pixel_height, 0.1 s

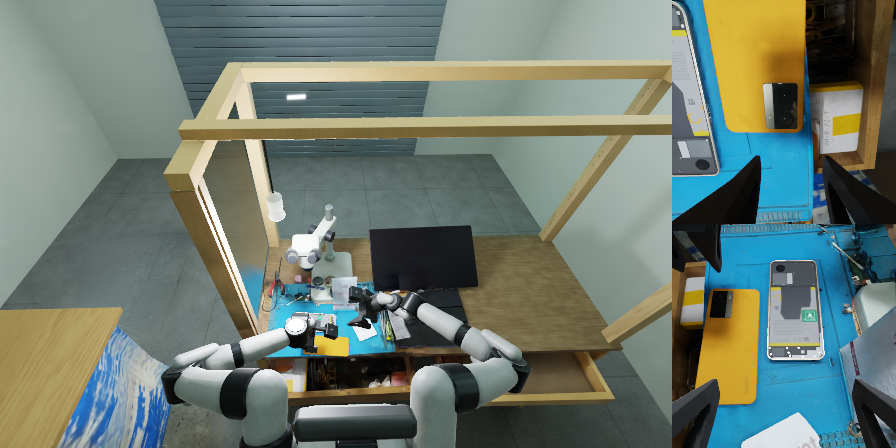R 57 1009 538, -75 66 5, 7 1 100, 84. L -98 1054 451, 1 100 -3, -7 -3 -100, 39. Camera 1132, 0 72 69, 100 0 0

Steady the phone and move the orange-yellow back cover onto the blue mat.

R352311134500501500499 L304342089499498501501
